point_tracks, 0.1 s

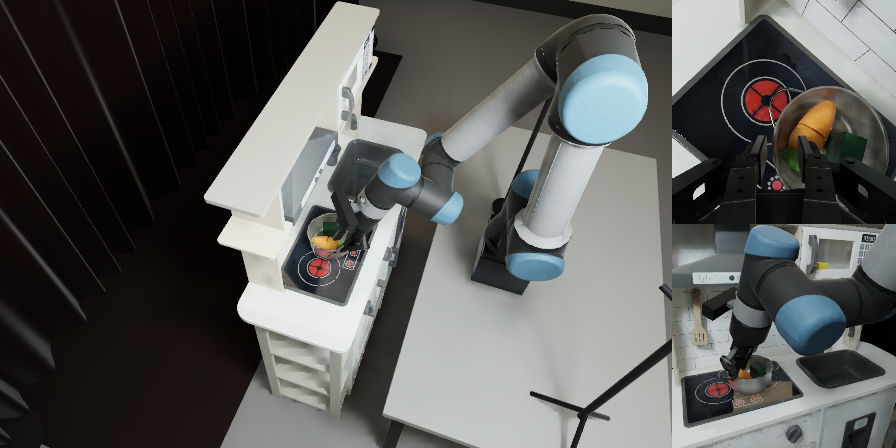R 13 42 1223, -42 53 74, -33 -84 42, 26. Camera 1077, 1 -61 -79
0: (364.0, 214.4, 1.135)
1: (344.6, 249.4, 1.214)
2: (338.2, 233.1, 1.233)

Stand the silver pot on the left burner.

0: (363.1, 216.8, 1.139)
1: (344.1, 252.0, 1.217)
2: (337.5, 235.8, 1.236)
